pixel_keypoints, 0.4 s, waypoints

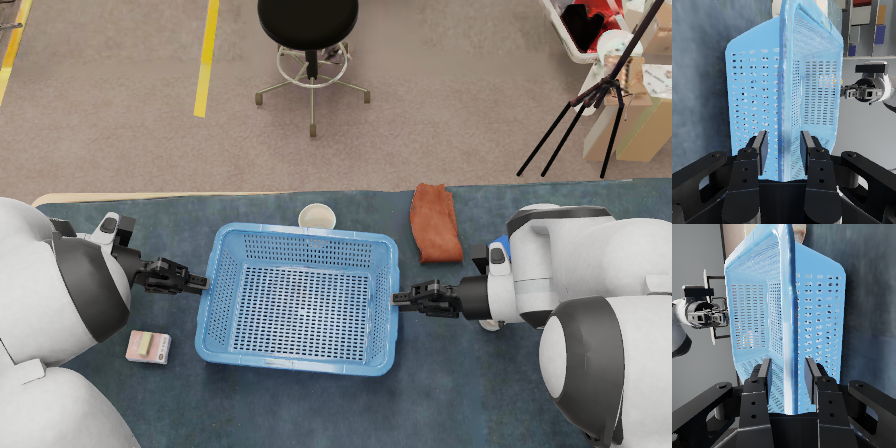R 122 139 1077, -90 11 42, 43 44 79, 29. L -252 110 1096, 91 25 33, 41 -37 -83, 29. Camera 1137, -1 -44 -90

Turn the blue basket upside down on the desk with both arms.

R631611505562615515567620494 L298569502367589513365593491
